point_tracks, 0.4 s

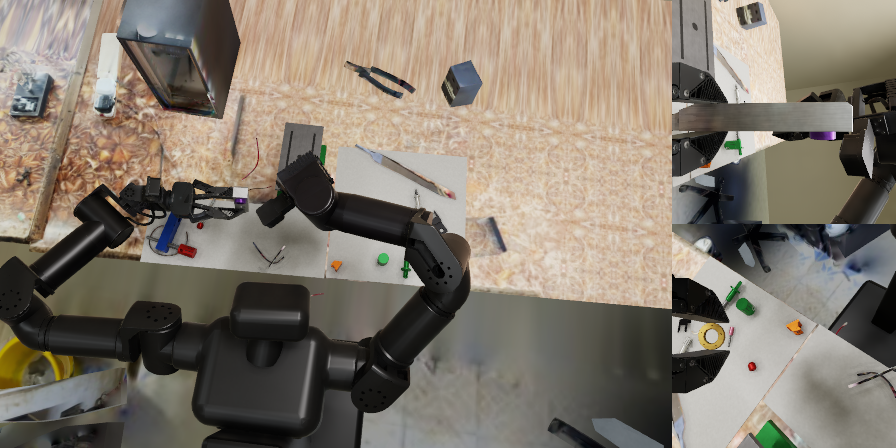R -1 -14 1277, 30 35 89, -46 -76 45, 28. L -235 -48 1278, 99 6 12, -4 98 -18, 26. Camera 1445, 0 -28 -96
0: (319.4, 199.4, 1.170)
1: (340.1, 226.0, 1.266)
2: (330.9, 211.0, 1.287)
10: (190.0, 200.9, 1.264)
11: (239.5, 213.4, 1.274)
12: (240.8, 195.1, 1.282)

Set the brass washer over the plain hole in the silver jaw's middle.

0: (307.1, 202.3, 1.156)
1: (331.0, 220.9, 1.257)
2: (326.4, 215.3, 1.266)
10: (193.4, 201.8, 1.270)
11: (242.8, 209.7, 1.281)
12: (243.4, 201.5, 1.281)
